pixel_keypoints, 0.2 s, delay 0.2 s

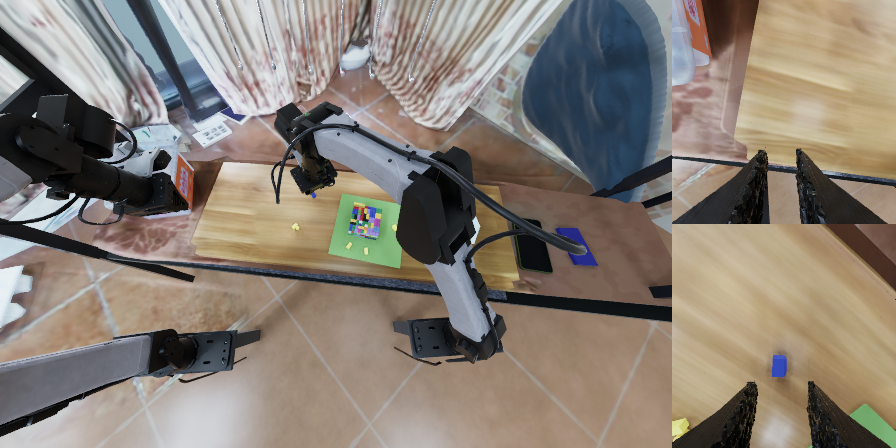R -63 -104 598, -11 26 96, 85 -47 22, 35. L -353 -41 469, 9 19 98, 98 -18 -6, 21. Camera 555, 2 -40 -92

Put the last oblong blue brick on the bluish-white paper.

R478420523471456521484446517 L286445501354471500335476501
